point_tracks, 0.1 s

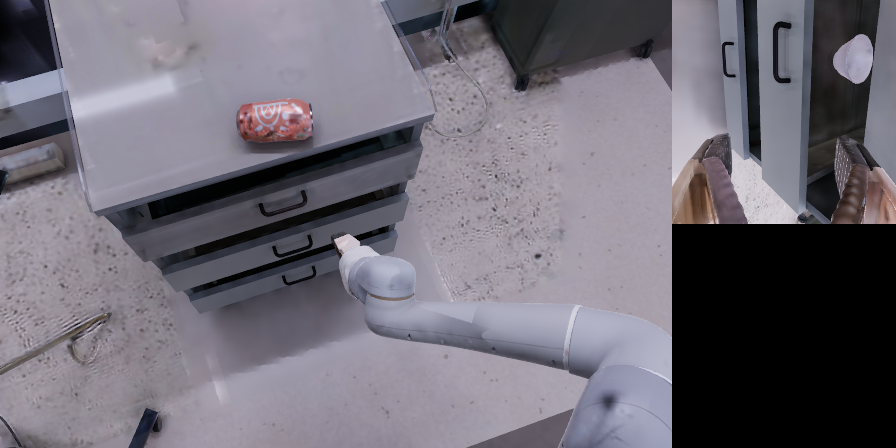R 12 65 1139, -29 -20 94, -27 -92 -28, 76. Camera 829, 0 -36 -93
0: (361.6, 271.4, 1.026)
1: (347.9, 276.2, 1.152)
2: (335.7, 233.9, 1.125)

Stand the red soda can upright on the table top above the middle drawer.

0: (364.9, 256.0, 0.960)
1: (349.3, 272.0, 1.087)
2: (334.8, 211.9, 1.057)
